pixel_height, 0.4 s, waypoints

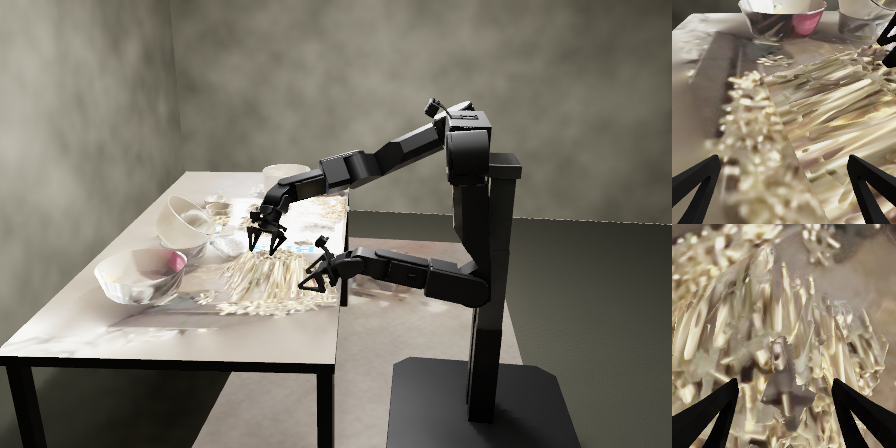R -236 733 1769, -27 82 -51, -88 1 48, 73. L -86 743 1583, -91 39 15, 16 -1 99, 99. Camera 819, 0 34 94, 100 0 0

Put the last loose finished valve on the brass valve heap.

R262247094501500500505
